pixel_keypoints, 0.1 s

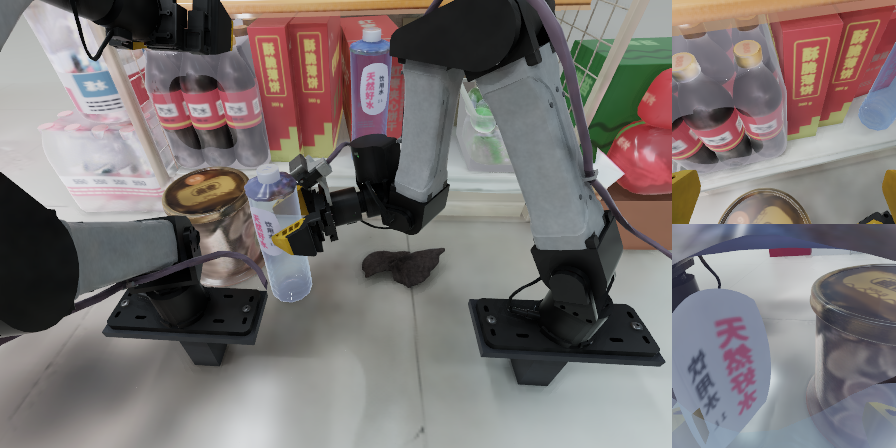R -92 -2 564, -97 24 2, -13 -60 79, 76. L -198 -253 466, 26 -19 95, 96 16 -23, 93. Camera 410, -4 -75 -67

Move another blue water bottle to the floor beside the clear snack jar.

R510475511441518530438486471 L277165500393224499319220501
